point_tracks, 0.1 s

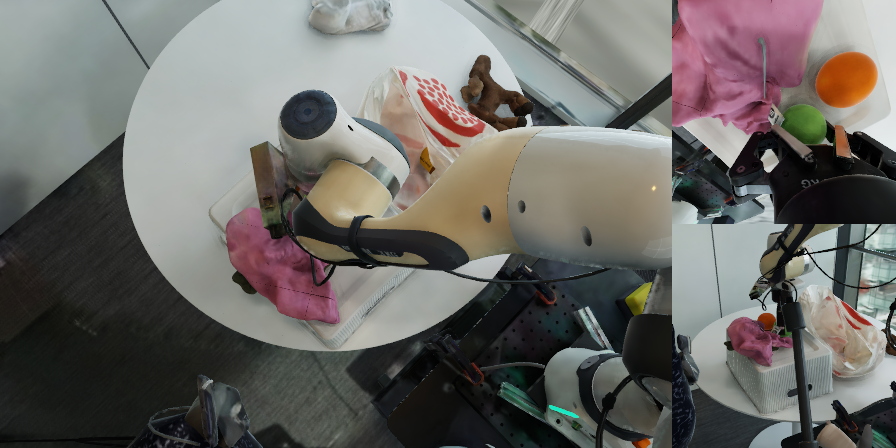R -23 -45 870, 3 26 96, -19 -95 26, 73. Camera 1006, 0 -26 -96
0: (320.4, 178.7, 0.755)
1: (328.7, 223.5, 0.858)
2: (319.8, 178.9, 0.882)

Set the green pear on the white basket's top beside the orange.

0: (316.1, 176.7, 0.753)
1: (320.6, 212.2, 0.862)
2: (315.9, 186.7, 0.876)
